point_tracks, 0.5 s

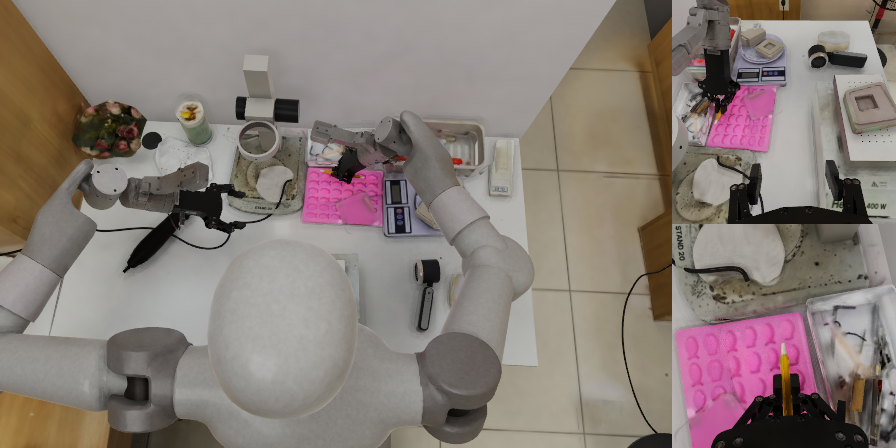R 2 -129 1325, -51 20 84, 19 -92 34, 7. L -202 -29 1095, 83 13 55, 7 94 -34, 61. Camera 1261, 1 -34 -94
0: (363.5, 157.1, 1.225)
1: (335.6, 176.8, 1.320)
2: (337.7, 167.0, 1.330)
10: (179.4, 200.6, 1.030)
11: (237.5, 228.5, 1.082)
12: (237.1, 191.7, 1.109)

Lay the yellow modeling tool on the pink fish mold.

0: (364.2, 168.1, 1.239)
1: (337.0, 187.6, 1.334)
2: (337.8, 180.3, 1.341)
10: (179.5, 200.7, 1.030)
11: (237.5, 228.9, 1.082)
12: (237.2, 191.5, 1.110)
